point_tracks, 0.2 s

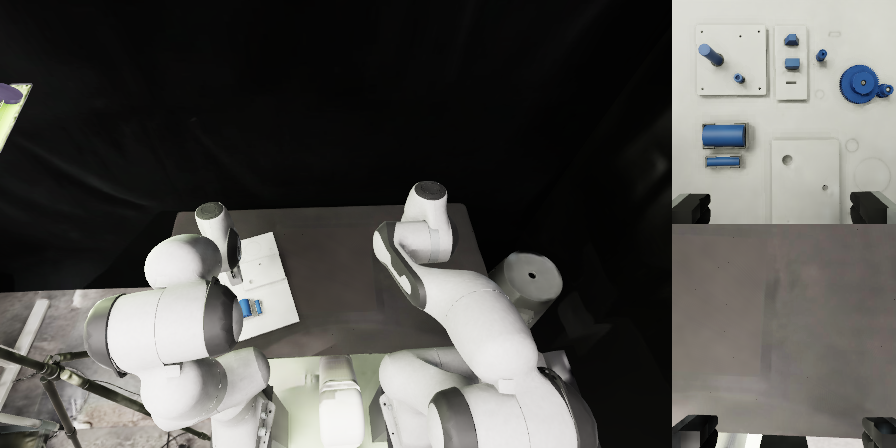R 208 83 1036, 0 56 83, 100 -6 4, 78. L -322 126 1155, 0 57 82, -33 -78 53, 77. Camera 1208, 1 -57 -82
0: (416.6, 230.1, 0.937)
1: (391.8, 254.4, 1.034)
2: (425.8, 252.1, 1.038)
10: (225.4, 243.8, 1.056)
11: (232.0, 251.1, 1.181)
12: (237.5, 276.5, 1.129)

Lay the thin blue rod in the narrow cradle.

done
